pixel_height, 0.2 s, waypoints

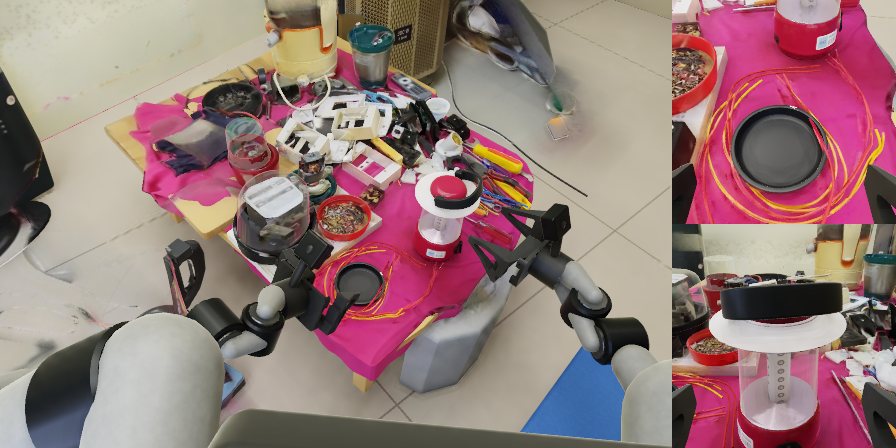R 263 656 562, -69 0 73, 73 -1 69, 89. L 1 702 485, 64 45 62, 69 0 -72, 89. Camera 794, 0 76 65, 100 -1 0

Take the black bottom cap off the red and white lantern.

done
